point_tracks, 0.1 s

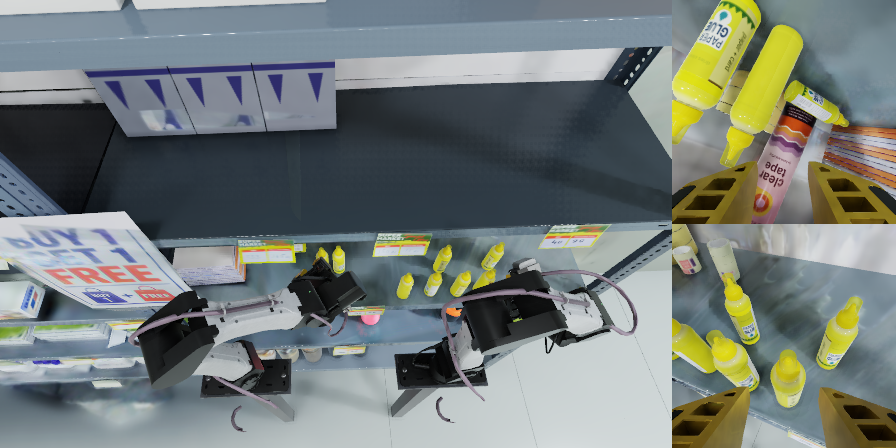R 390 139 921, -33 -42 85, 93 -32 20, 43. L -59 110 958, -16 -39 91, -79 60 12, 31. Camera 984, -1 -52 -85
0: (541.0, 313.9, 0.819)
1: (490.3, 287.5, 0.914)
2: (512.7, 278.2, 0.927)
10: (317.7, 295.9, 0.849)
11: (303.9, 274.9, 0.961)
12: (320.2, 262.6, 0.955)

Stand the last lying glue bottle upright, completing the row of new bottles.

0: (541.0, 313.9, 0.819)
1: (490.2, 287.5, 0.914)
2: (512.7, 278.2, 0.927)
10: (300.8, 290.5, 0.866)
11: (294.4, 275.1, 0.984)
12: (307.6, 260.7, 0.975)
